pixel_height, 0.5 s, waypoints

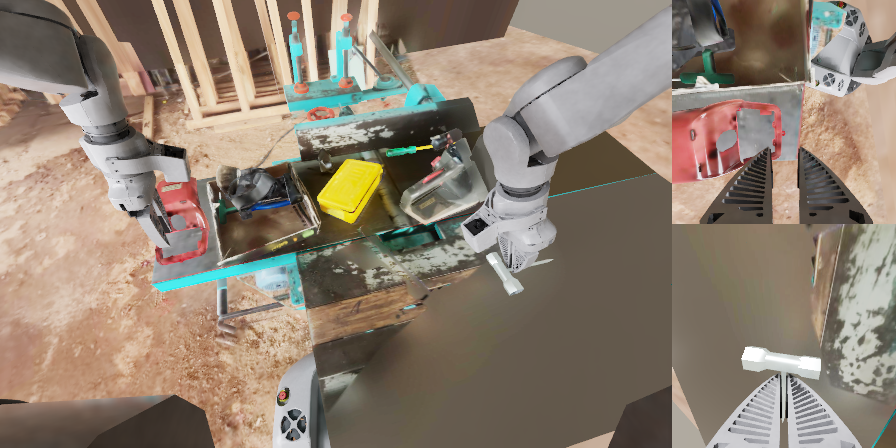R 372 523 272, 39 92 -10, -27 21 94, 6. L -385 488 334, -12 98 -14, 30 -10 -95, 35. Base. Head 0 55. Camera 599, -1 80 59, 100 2 0

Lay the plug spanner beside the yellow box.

R477188173501456501494 L164235111500500500501 B500500500 E500499
